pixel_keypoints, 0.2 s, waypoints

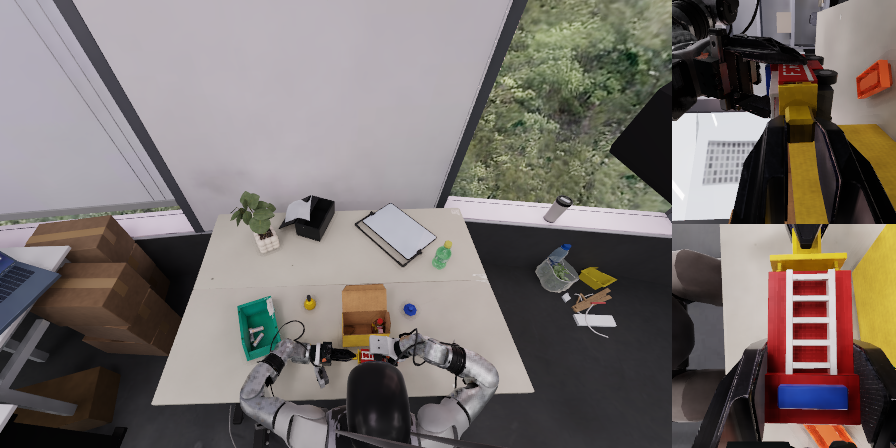R 116 409 867, -59 50 63, 5 -76 65, 40. L 50 406 869, 100 3 -2, -1 67 75, 15. Camera 1039, -1 -65 -76

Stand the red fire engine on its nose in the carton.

R567685501538704515538694485 L480695500519699494519696506
